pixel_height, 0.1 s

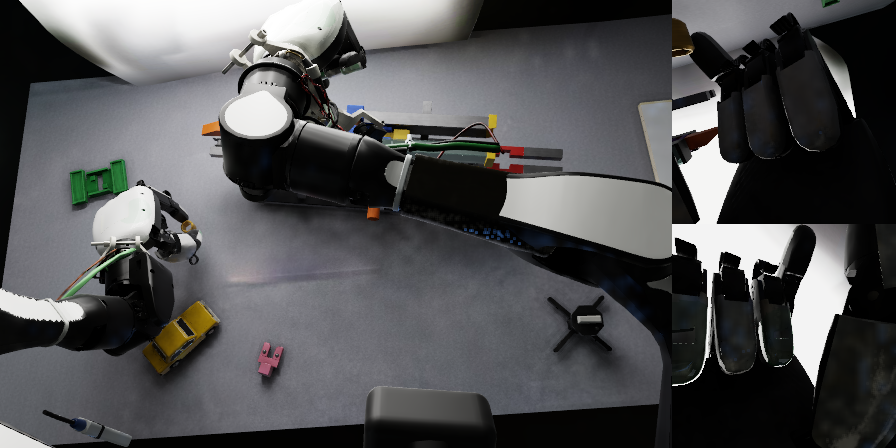R -84 610 342, -43 90 8, -10 4 -99, 27, tips 48 100 69, 50 48 74, 23 76 8, 36 74 -7, 49 74 -22. L -308 802 245, 61 65 45, -58 -2 82, 17, tips 27 -100 62, 26 -56 65, 13 -81 2, 28 -79 -10, 44 -78 -23. Camera 852, -10 95 29, 99 11 0

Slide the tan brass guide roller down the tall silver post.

R321098243500500500507t500500500i500500500m500500500 L190227052500500499483t500500500r500500500
